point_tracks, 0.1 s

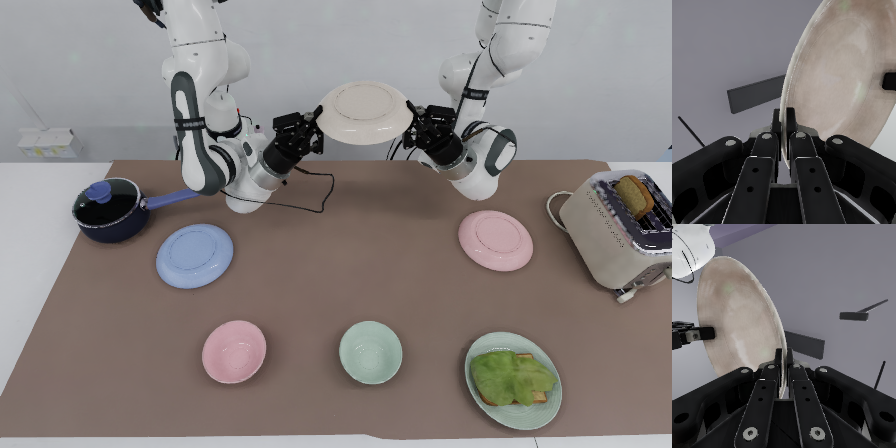R -32 -223 786, 63 -50 -60, -77 -33 -54, 7. L 147 -233 782, -66 -43 -62, -75 43 51, 6. Camera 886, 1 -59 -81
0: (287.1, 149.8, 0.857)
1: (325.2, 116.7, 0.793)
2: (314.7, 110.3, 0.778)
10: (438.8, 141.5, 0.856)
11: (403.7, 112.0, 0.789)
12: (414.6, 104.5, 0.776)

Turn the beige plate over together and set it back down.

0: (285.9, 149.3, 0.856)
1: (323.3, 117.1, 0.789)
2: (315.5, 112.3, 0.778)
10: (438.5, 139.3, 0.860)
11: (404.4, 111.2, 0.789)
12: (412.7, 105.2, 0.779)
